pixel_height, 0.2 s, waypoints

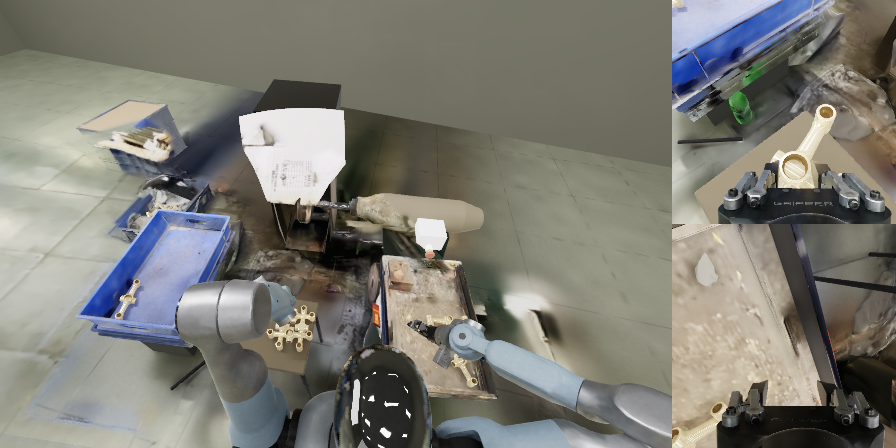R 337 1046 413, -22 86 47, -83 -42 38, 54. L -240 973 466, -35 85 39, 75 0 67, 34. Camera 1656, 3 74 67, 100 -3 0

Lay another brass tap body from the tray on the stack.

R431330606513489490499 L280308664501515500466
